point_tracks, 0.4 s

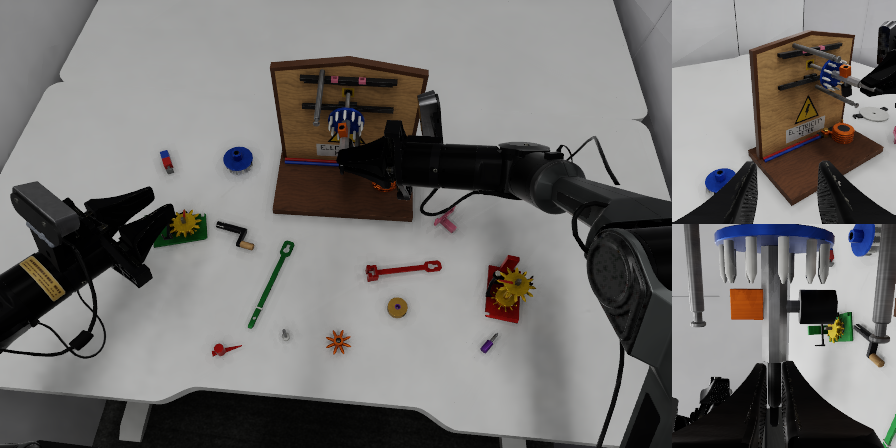R 17 -88 650, -95 -10 30, 22 50 84, 6. L -217 -22 571, 62 -57 53, 78 54 -32, 31. Camera 702, 0 -50 -87
0: (438.1, 164.8, 0.614)
1: (346.6, 153.2, 0.639)
2: (350.3, 165.2, 0.661)
10: (60.4, 268.9, 0.507)
11: (168.1, 217.4, 0.563)
12: (140.0, 194.7, 0.579)

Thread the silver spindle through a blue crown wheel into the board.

0: (438.2, 162.1, 0.614)
1: (347.3, 152.3, 0.643)
2: (350.2, 161.5, 0.659)
10: (60.4, 268.8, 0.507)
11: (168.3, 217.6, 0.562)
12: (139.7, 194.4, 0.579)
